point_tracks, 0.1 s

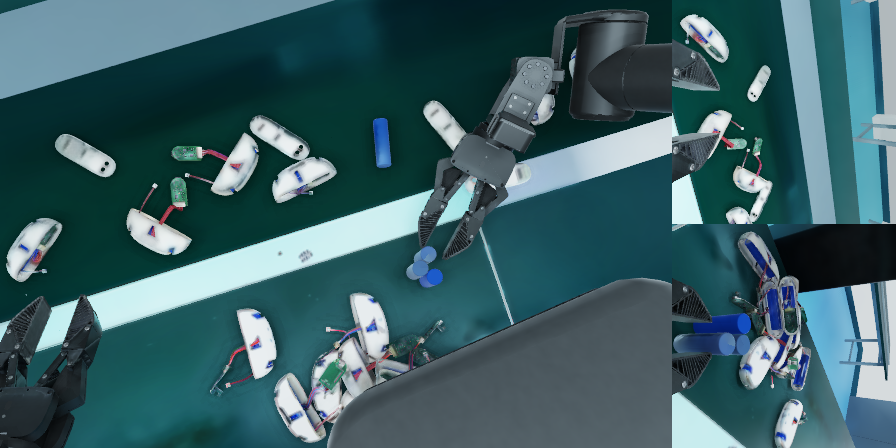R 133 26 799, -41 86 29, -89 -45 8, 29. L -294 92 632, -2 -70 71, 100 -4 -2, 42. Camera 837, 0 -16 -99
0: (475.2, 164.5, 0.763)
1: (449.2, 251.0, 0.797)
2: (417.0, 234.8, 0.801)
10: (23.1, 412.7, 0.546)
11: (92.0, 308.0, 0.631)
12: (35.3, 310.3, 0.632)

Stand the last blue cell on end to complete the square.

0: (484.7, 144.3, 0.747)
1: (455.3, 229.0, 0.796)
2: (423.1, 212.5, 0.797)
10: (23.2, 412.8, 0.546)
11: (92.6, 308.2, 0.631)
12: (35.0, 310.5, 0.632)
